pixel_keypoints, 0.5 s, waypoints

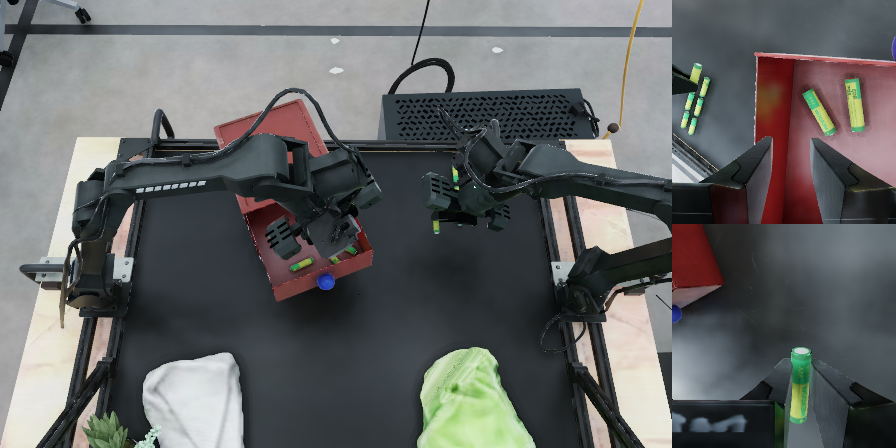R 194 -12 1013, -54 35 77, 84 24 48, 9. L 8 5 884, 40 33 85, -83 53 19, 21. Camera 1037, -1 -42 -91

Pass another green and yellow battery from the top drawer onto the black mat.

R646462548617502564626503553 L473475514482534510503509522
